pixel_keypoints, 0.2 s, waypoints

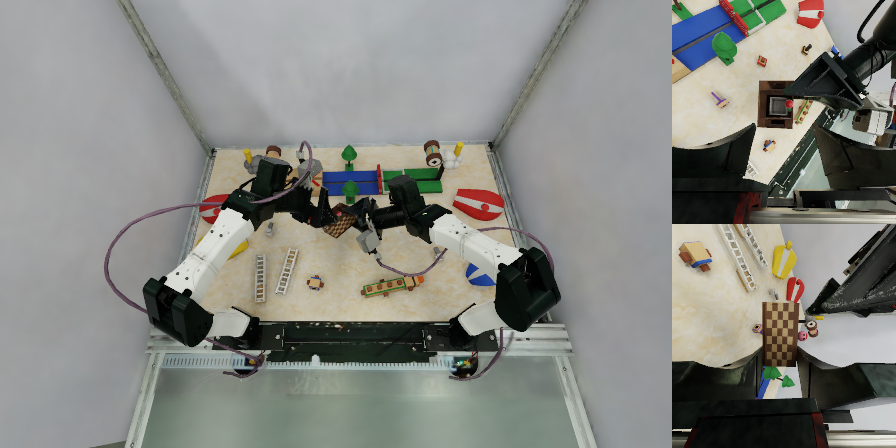R 40 -16 884, -90 18 40, -40 -74 -54, 48. L -33 -25 842, 77 -2 64, 61 32 -73, 89. Camera 972, -4 -49 -87

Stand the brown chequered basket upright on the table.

R553473475512490456509481481 L450486500501496496476478503
